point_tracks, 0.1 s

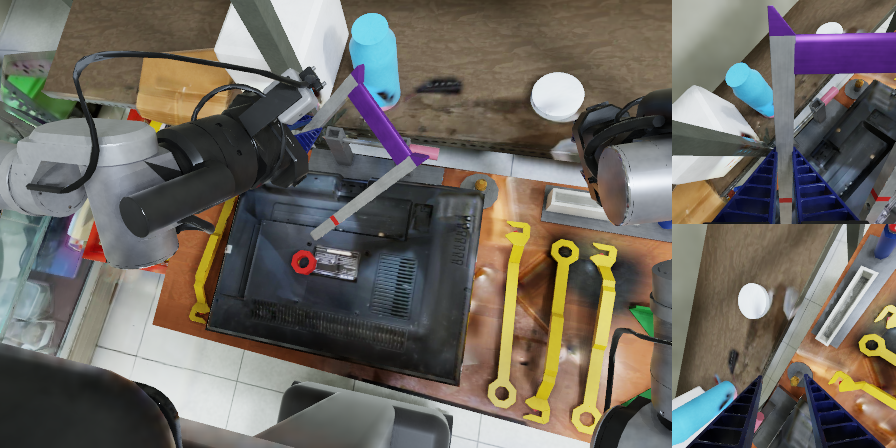R 339 -95 625, 26 -23 94, 35 93 14, 44. L -31 -133 613, 58 -39 71, 58 82 -2, 16. Camera 854, -20 -25 -95
0: (609.1, 165.0, 0.513)
1: (576.1, 132.9, 0.621)
2: (588.8, 177.2, 0.630)
10: (249.4, 149.7, 0.528)
11: (320.7, 136.0, 0.613)
12: (305.3, 114.4, 0.614)

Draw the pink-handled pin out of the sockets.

0: (584.0, 160.7, 0.526)
1: (553.3, 132.2, 0.636)
2: (562.8, 176.7, 0.645)
10: (249.3, 149.5, 0.531)
11: (317.5, 124.2, 0.612)
12: (308.0, 112.9, 0.612)
